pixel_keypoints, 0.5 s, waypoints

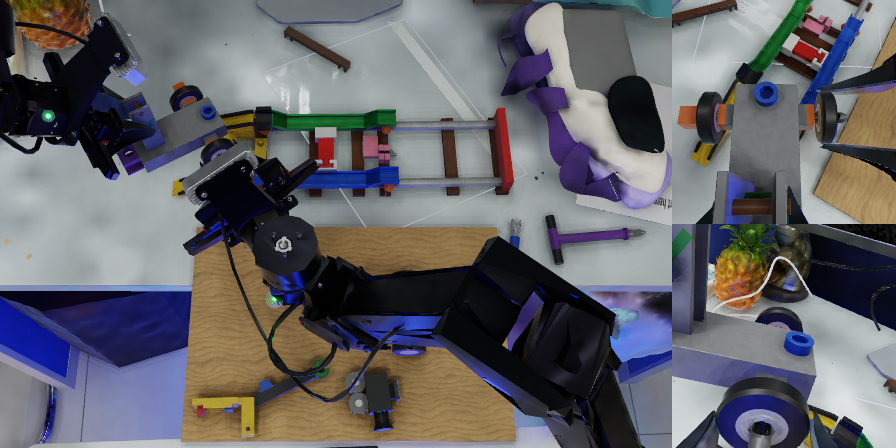R -130 -75 818, -51 -76 41, 82 -56 -3, 39. L -209 -111 777, 64 -2 77, 50 77 -40, 22. Camera 855, 1 -37 -93

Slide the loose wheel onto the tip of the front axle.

R435519501360425502411373501 L202329500311357506304338495
